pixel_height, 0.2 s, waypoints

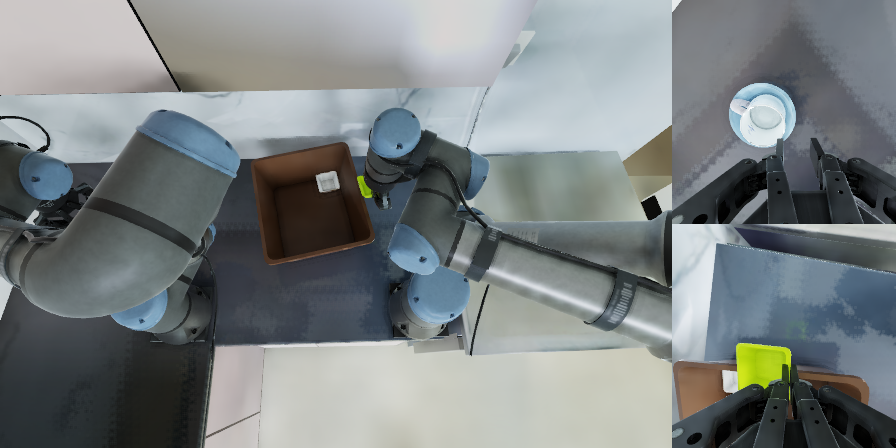R 85 715 397, 1 98 19, 21 18 -96, 3. L -634 748 346, 0 100 -1, 65 0 76, 30. Camera 890, -2 91 40, 100 2 0

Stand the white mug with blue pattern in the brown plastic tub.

R349190158506499503497 L081221143501493500501
